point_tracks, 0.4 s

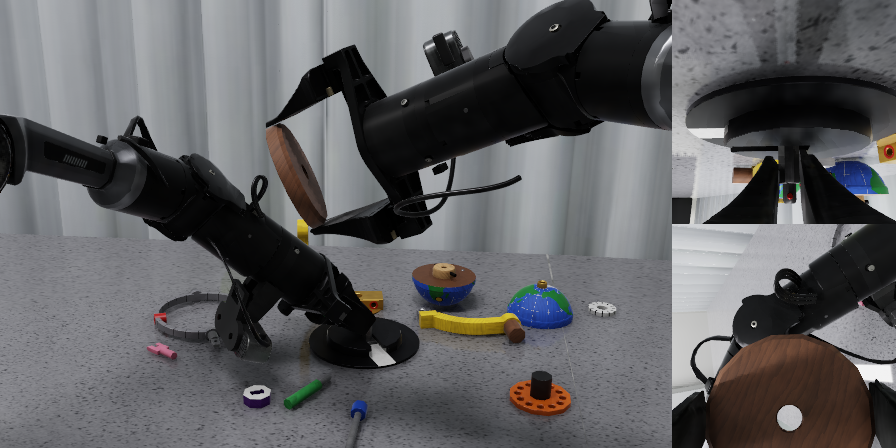R -21 -43 640, -75 24 62, 41 90 14, 85. L 23 98 835, 70 54 47, -36 -30 88, 11. Camera 391, 0 -95 -32
0: (434.9, 121.2, 0.566)
1: (281.7, 108.3, 0.633)
2: (336.8, 230.0, 0.648)
10: (273.3, 258.3, 0.778)
11: (353.1, 313.1, 0.848)
12: (364.7, 325.1, 0.821)

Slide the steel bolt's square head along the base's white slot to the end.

0: (435.0, 121.0, 0.566)
1: (292.4, 131.7, 0.636)
2: (326.6, 207.1, 0.645)
10: (271.1, 256.0, 0.783)
11: (352.7, 311.9, 0.849)
12: (360.2, 319.7, 0.831)
